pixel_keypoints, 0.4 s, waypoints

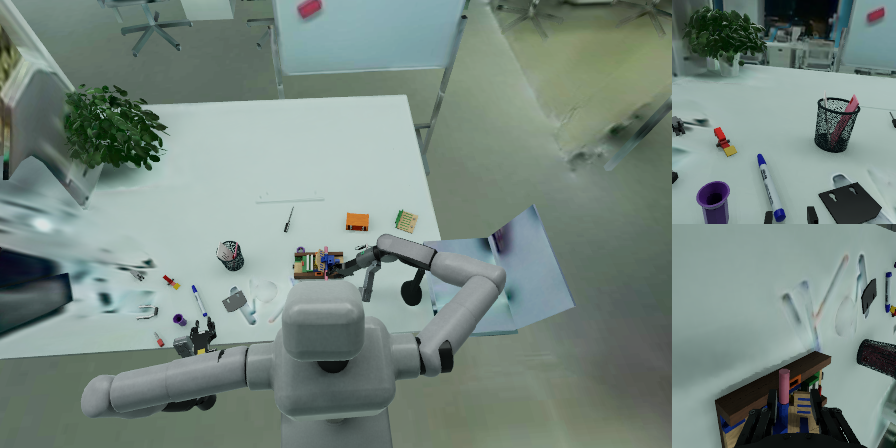R -11 185 1364, -71 39 59, -71 -35 -61, 32. L -461 343 1289, -21 -66 72, 97 -25 5, 35. Camera 1345, 0 -52 -86

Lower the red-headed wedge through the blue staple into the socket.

R521560500503579503491571498 L341729477340682483322700468
